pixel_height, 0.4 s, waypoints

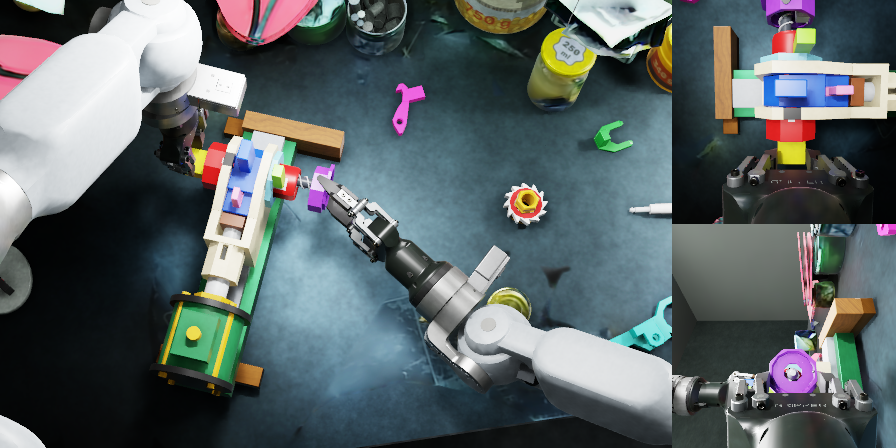R -15 1161 423, -73 -1 69, -1 100 0, 55. L -181 1152 457, 2 100 -2, -23 -2 -97, 33. Camera 1278, 0 95 31, 100 0 0

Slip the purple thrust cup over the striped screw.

R315187116500500500459 L195161127500500500467
